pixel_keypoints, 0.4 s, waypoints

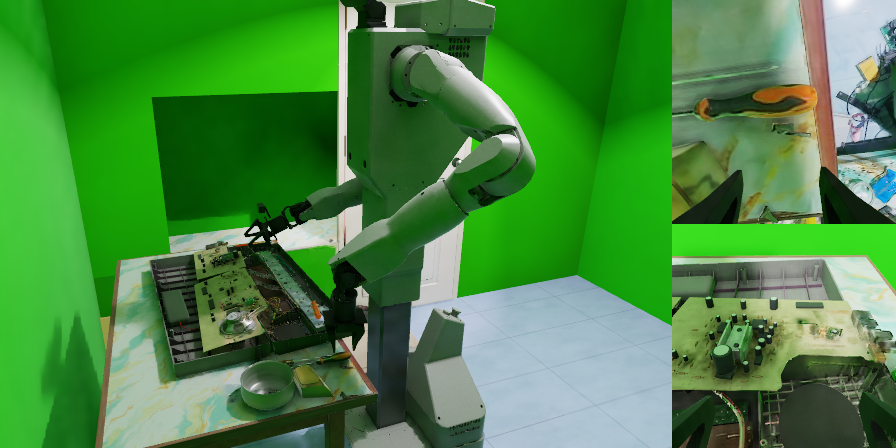R -315 56 1816, -88 45 -14, -32 -34 89, 89. L 20 312 1263, -1 94 34, 99 -4 14, 48. Base. Camera 791, 0 -94 -34

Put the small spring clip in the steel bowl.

R443500500417531500412515500 L510628508525687508497692506 B500500500
